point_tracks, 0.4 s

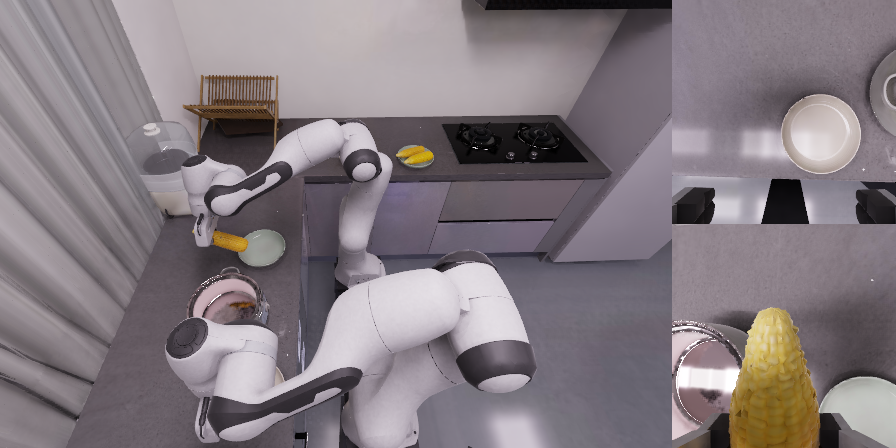R -417 40 1114, -5 78 62, -7 -63 78, 40. L -246 378 734, -2 69 72, -5 -72 69, 78. Camera 1119, 0 -68 -74
0: (205.5, 206.9, 1.039)
1: (210.4, 241.8, 1.090)
2: (214.3, 230.1, 1.137)
10: (212.2, 374.0, 0.647)
11: (229.5, 371.1, 0.768)
12: (221.3, 418.6, 0.700)

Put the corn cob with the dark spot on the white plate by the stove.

0: (217.7, 181.2, 1.115)
1: (225.9, 210.2, 1.189)
2: (226.9, 206.7, 1.203)
10: (217.3, 361.0, 0.668)
11: (232.1, 359.2, 0.789)
12: (227.0, 404.3, 0.723)
